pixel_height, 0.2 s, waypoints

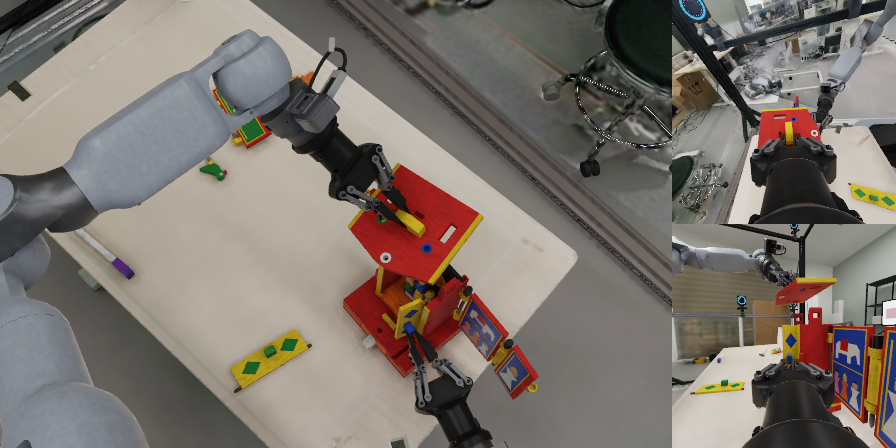R 115 1219 381, -42 0 91, 91 1 42, 11. L 95 1038 486, 67 63 -39, -61 17 -77, 14. Camera 1335, 0 91 42, 100 0 0

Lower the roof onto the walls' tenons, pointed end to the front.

R411335113499500500489 L418233300500514515486
